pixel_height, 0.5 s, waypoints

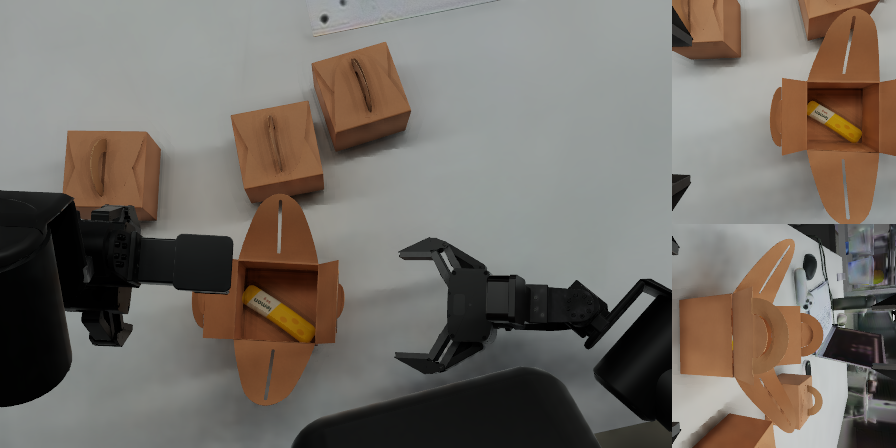R 59 956 76, -95 31 5, 5 0 100, 107. L -211 831 91, 0 100 0, -4 0 -100, 90. Camera 1050, 0 98 17, 100 0 0

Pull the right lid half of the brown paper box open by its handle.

done
